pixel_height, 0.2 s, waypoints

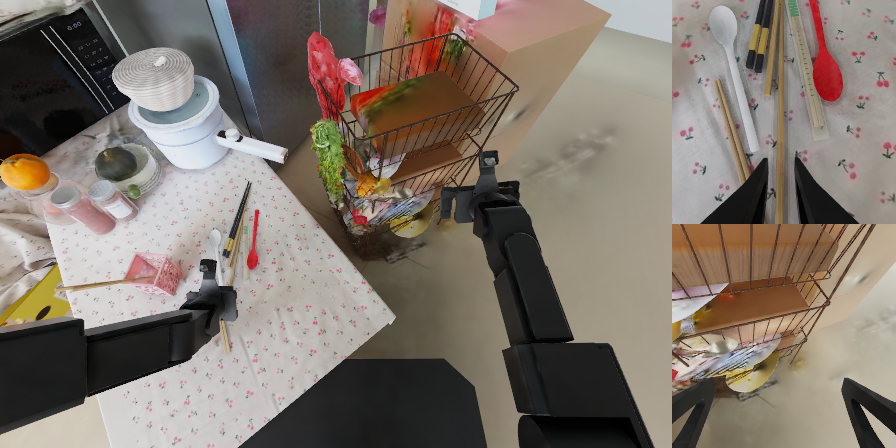R 287 524 390, 7 56 83, 99 -14 1, 99. L -266 703 225, -1 77 64, 100 1 1, 20. Base. Camera 733, 0 86 50, 100 0 0

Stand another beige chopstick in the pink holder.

R469191209 L224292025500500501501 B500500500
